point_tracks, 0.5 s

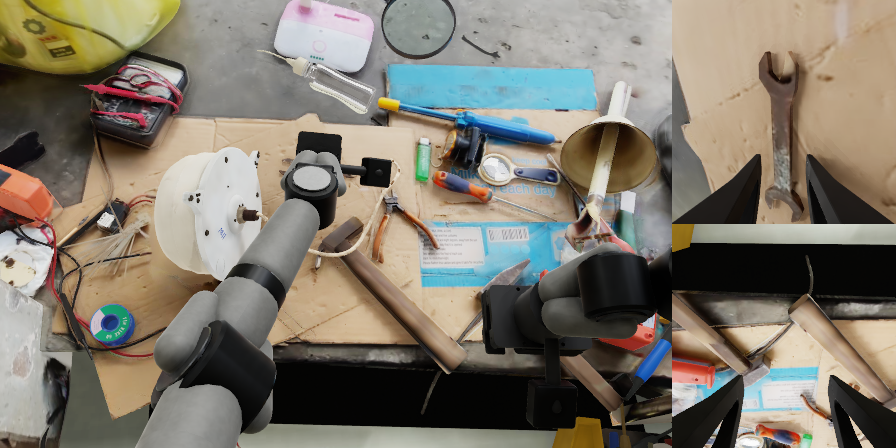R 205 132 678, -7 40 91, -100 -4 -6, 53. L -28 -89 944, -1 -5 100, -9 99 5, 28. Camera 844, 6 -42 -90
0: (552.2, 308.6, 0.569)
1: (540.9, 336.8, 0.680)
2: (479.7, 334.9, 0.676)
10: (316.8, 166.2, 0.824)
11: (317.5, 184.4, 0.945)
12: (320.1, 155.3, 0.943)

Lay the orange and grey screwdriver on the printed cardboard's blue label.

0: (551.3, 248.5, 0.609)
1: (527.4, 291.0, 0.718)
2: (487.2, 265.3, 0.724)
10: (313.8, 133.3, 0.743)
11: (313.7, 161.0, 0.863)
12: (316.1, 128.7, 0.863)
